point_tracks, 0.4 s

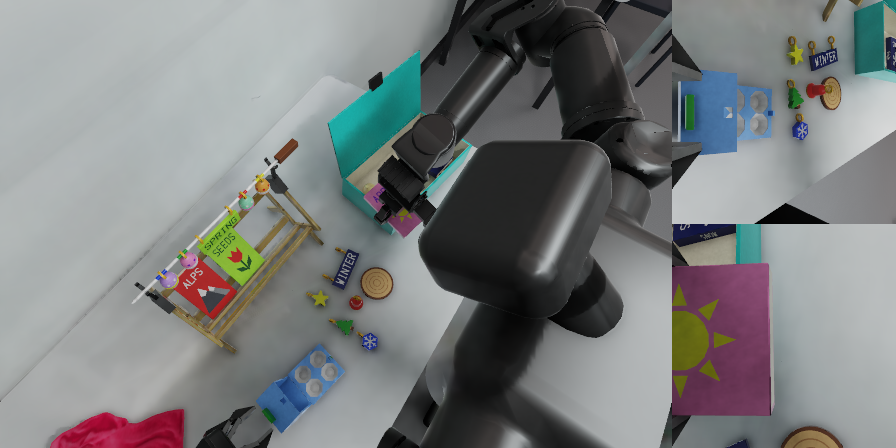R 152 -44 919, 10 20 98, -73 68 -7, 91. L -155 395 725, 54 -19 82, 70 64 -31, 47. Camera 989, 0 -44 -90
0: (400.3, 192.8, 0.802)
1: (412.7, 191.2, 0.923)
2: (380.7, 221.4, 0.915)
10: (206.7, 469.3, 0.626)
11: (268.0, 438.6, 0.714)
12: (246.5, 411.1, 0.735)

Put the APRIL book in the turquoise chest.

0: (407.9, 160.9, 0.898)
1: (414.1, 170.2, 1.021)
2: (388.9, 193.9, 1.002)
10: (206.7, 469.4, 0.626)
11: (268.0, 438.8, 0.714)
12: (246.5, 411.0, 0.735)
